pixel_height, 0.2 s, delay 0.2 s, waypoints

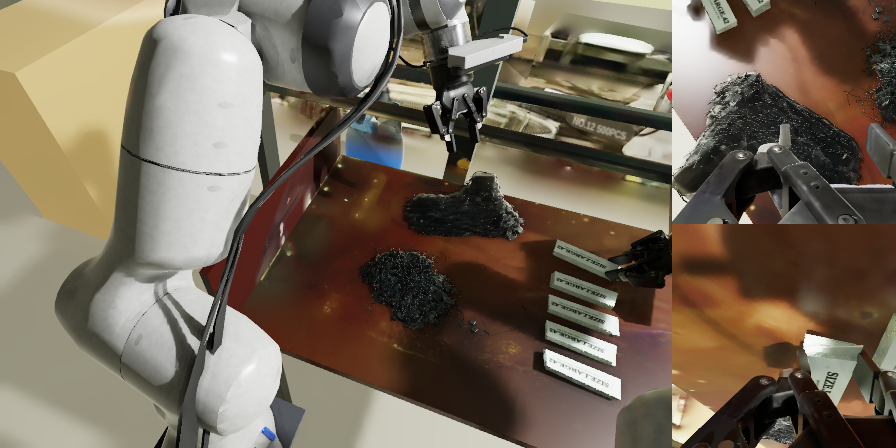R 562 700 499, -49 82 30, -53 -1 -85, 37. L 250 518 674, 26 85 -46, -86 -1 -50, 59. Camera 731, -1 75 66, 100 1 0

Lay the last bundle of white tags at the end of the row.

R613274015500495498463 L463143214499501499501
